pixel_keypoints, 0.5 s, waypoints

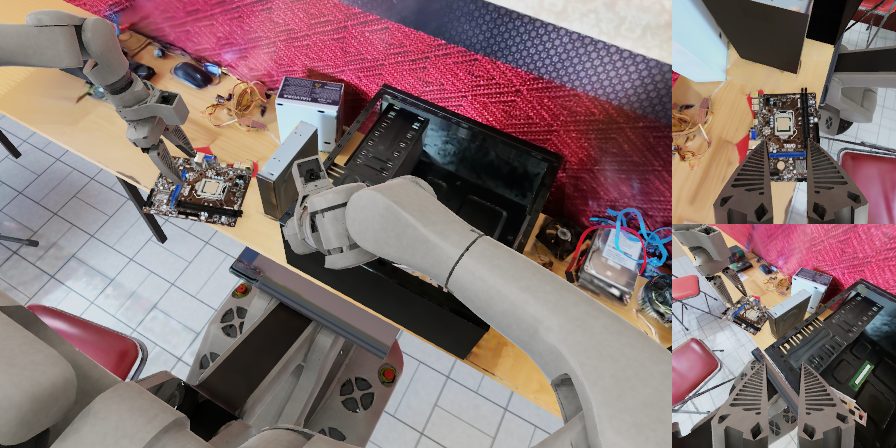R -48 2 860, -17 1 98, 94 -28 17, 60. L -341 -130 1088, 23 54 81, -18 84 -50, 68. Camera 957, 0 -51 -86

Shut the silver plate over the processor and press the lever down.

done
